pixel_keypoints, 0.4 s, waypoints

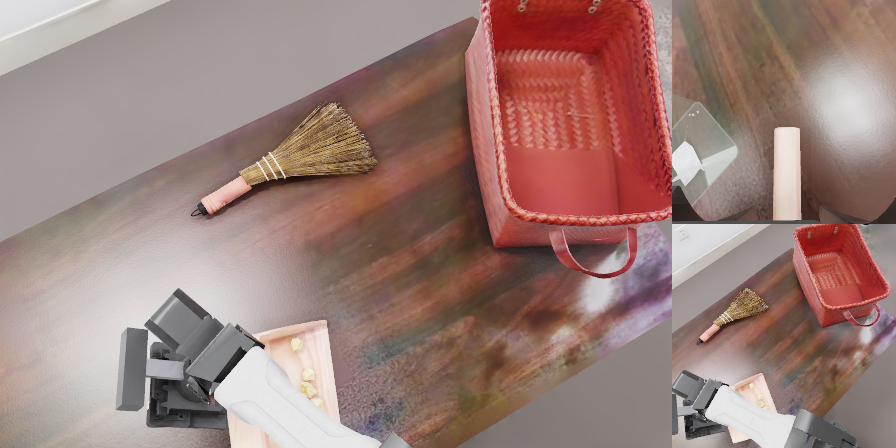R -182 242 917, -52 46 72, -8 -87 49, 54. Camera 1005, 0 -33 -94

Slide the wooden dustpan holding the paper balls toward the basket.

R394736526359810526360737523
